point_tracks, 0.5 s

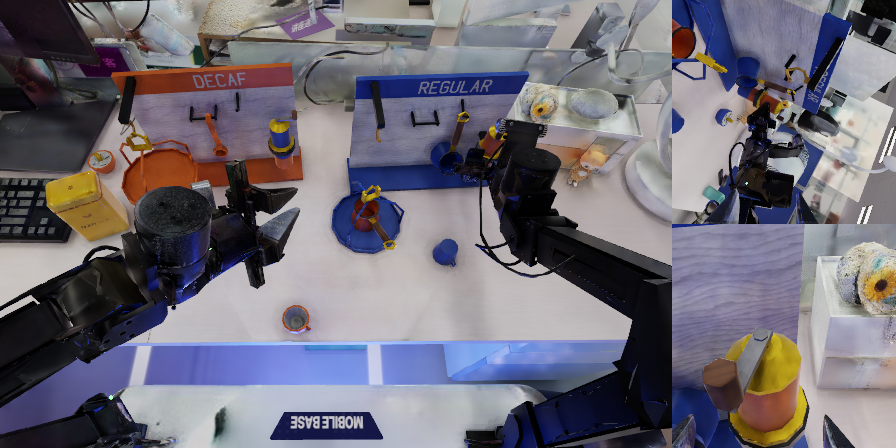R 295 -133 733, 13 -64 76, 99 14 -5, 59. L -57 -27 514, 59 -44 67, -5 -86 -51, 28. Camera 716, 2 -48 -88
0: (508.4, 189.2, 0.642)
1: (473.9, 149.5, 0.735)
2: (517.2, 155.2, 0.731)
10: (218.5, 247.5, 0.433)
11: (289.7, 186.3, 0.502)
12: (293.8, 219.0, 0.526)

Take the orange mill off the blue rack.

0: (505.0, 179.9, 0.662)
1: (472.3, 141.7, 0.755)
2: (514.8, 147.5, 0.750)
10: (219.5, 248.1, 0.435)
11: (290.0, 187.0, 0.504)
12: (294.0, 220.3, 0.529)
